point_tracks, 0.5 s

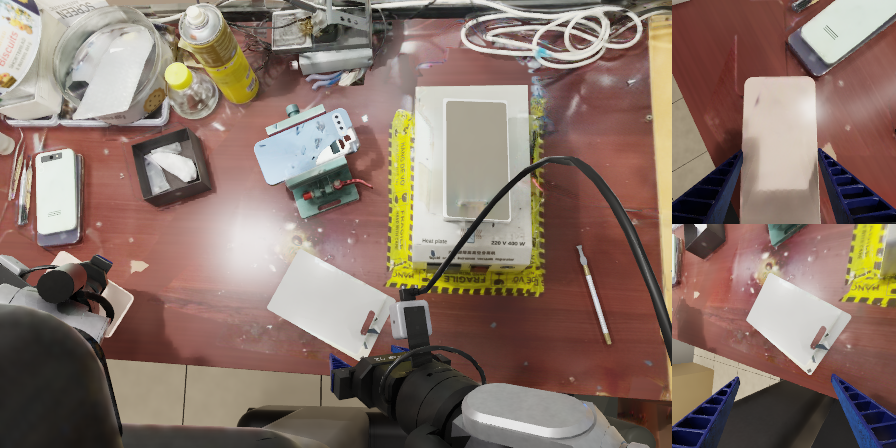R 40 178 762, -41 -18 89, 91 -3 41, 95. L -393 108 860, -31 -5 95, 51 -85 13, 74. Camera 883, -13 -23 -97
0: (411.6, 393.0, 0.654)
1: (327.1, 358.8, 0.738)
2: (400.9, 348.2, 0.785)
10: (73.1, 307.7, 0.746)
11: (101.2, 267.1, 0.866)
12: (66.5, 319.5, 0.854)

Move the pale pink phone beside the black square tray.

0: (411.8, 392.9, 0.654)
1: (326.9, 358.8, 0.738)
2: (401.3, 348.2, 0.785)
10: (166.1, 282.1, 0.773)
11: (186.4, 254.6, 0.892)
12: (162.8, 278.3, 0.889)
